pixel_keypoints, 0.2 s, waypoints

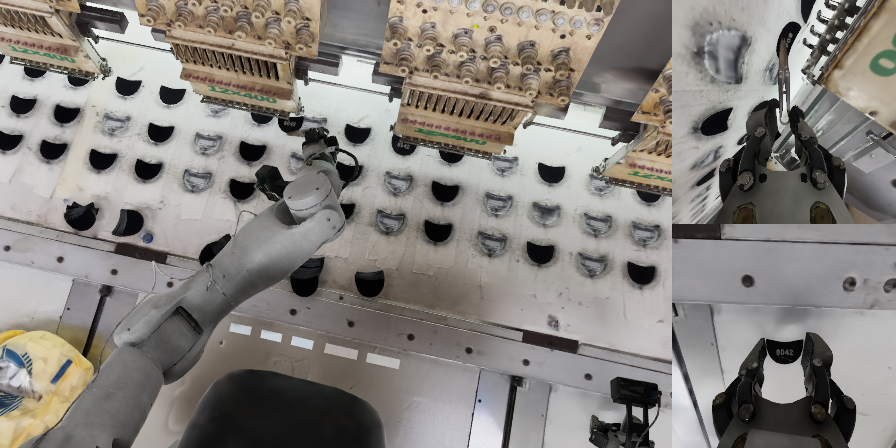R 489 358 1120, 8 -17 98, 99 16 -5, 50. L -31 -170 1205, 0 -59 81, -37 -75 -55, 13. Camera 1194, 0 -27 -96

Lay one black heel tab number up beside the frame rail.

R795849504745792504792803503 L483415500481360504485373498
